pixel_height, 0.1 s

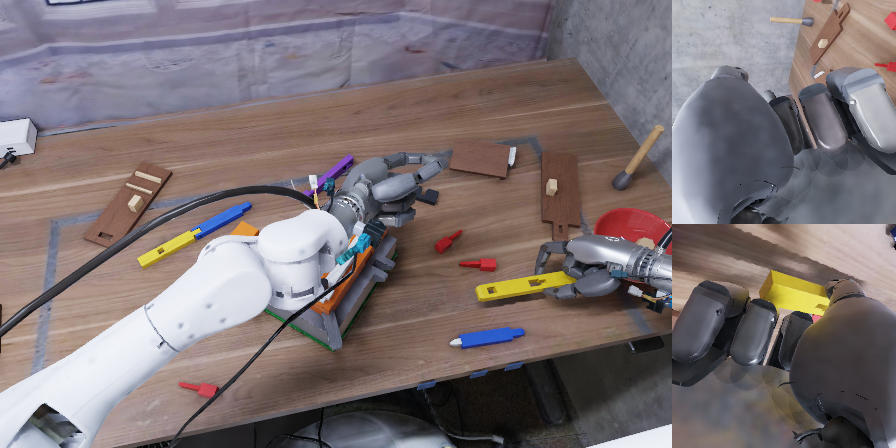R 367 831 441, -49 87 -7, 11 -2 -99, 24, tips -30 -141 247, -30 -176 249, -8 -135 151, 11 -139 143, 32 -146 135. L 146 577 498, 96 -6 26, -14 72 68, 26, tips -21 150 240, -20 183 240, 0 141 147, 18 145 139, 35 150 128. Camera 883, 0 83 56, 100 0 0

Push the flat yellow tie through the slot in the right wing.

R543283053500500500476m500500500 L438163306500500500499t500500500i500500500
